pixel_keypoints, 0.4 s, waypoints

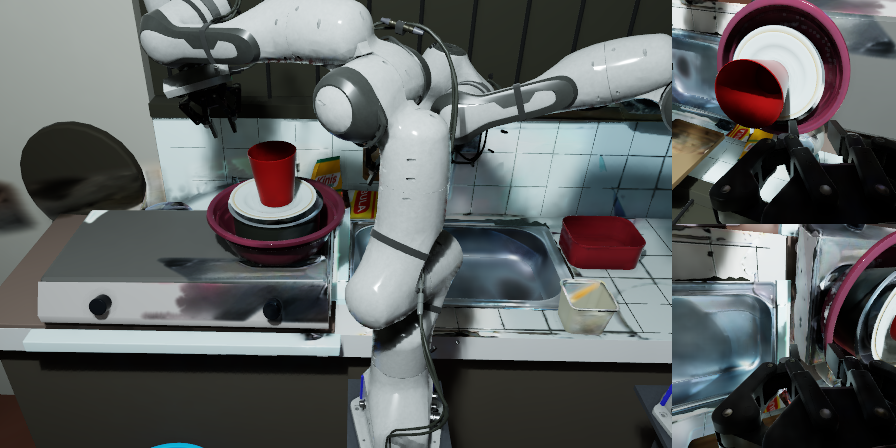R 100 -95 1362, -36 72 59, -93 -31 -19, 38. L -246 -209 1307, 24 73 64, -96 26 6, 40. Camera 1057, 0 -85 -53

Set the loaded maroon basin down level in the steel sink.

R545375513536443509516433511 L345329523354403520377394519
